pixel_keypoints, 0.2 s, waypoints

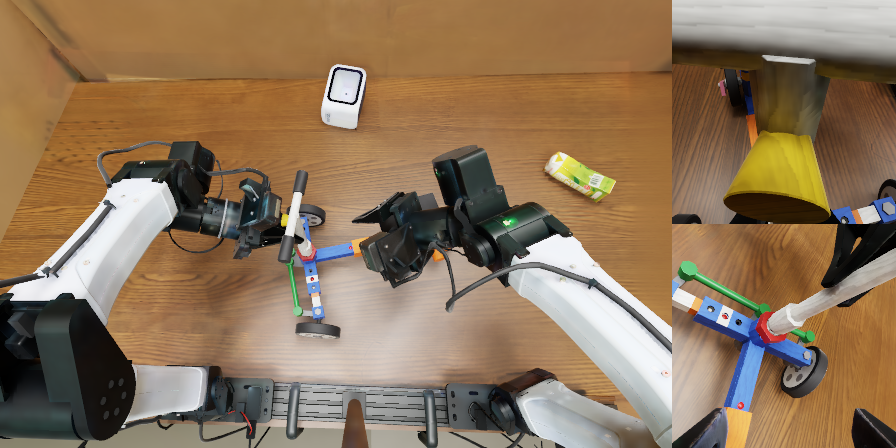R 49 21 582, -77 12 63, -36 -89 -27, 61. L -65 15 592, 92 19 35, -4 92 -39, 14. Camera 748, -5 -38 -92

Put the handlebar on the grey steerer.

R601507499539551500523487502 L385489505460521504462503494
